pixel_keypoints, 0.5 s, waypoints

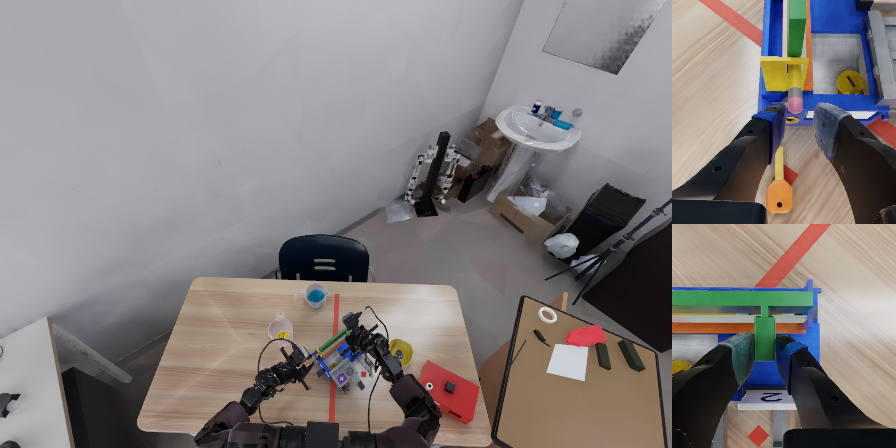R 50 410 1136, -38 17 91, 78 -46 42, 12. L -84 483 1106, 66 -3 75, 61 59 -52, 17. Camera 1238, 1 -67 -74

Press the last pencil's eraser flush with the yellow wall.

R529675501511669503516664498 L447724497475708502472701494
